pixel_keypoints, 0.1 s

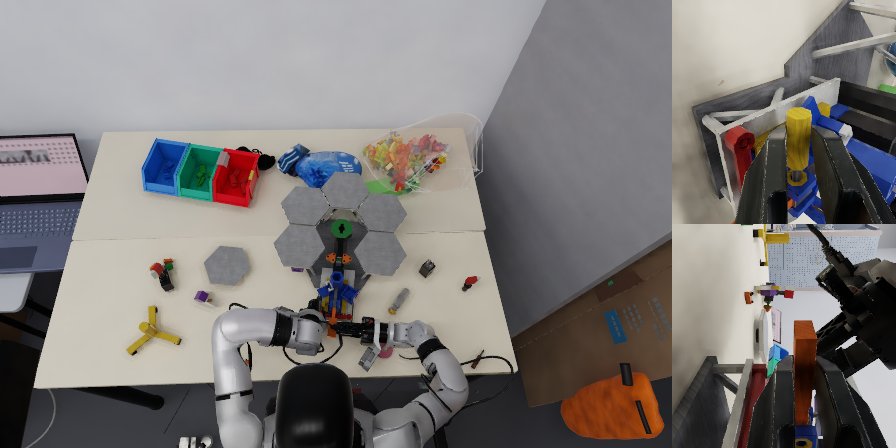R -2 251 1029, -100 -9 3, 2 -47 -88, 10. L -51 198 1049, 5 -27 96, 8 -96 -27, 12. Camera 1102, 1 -47 -88

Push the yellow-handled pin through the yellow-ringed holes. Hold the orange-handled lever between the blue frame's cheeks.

R549663500499656496499654504 L477656499483615501482626497
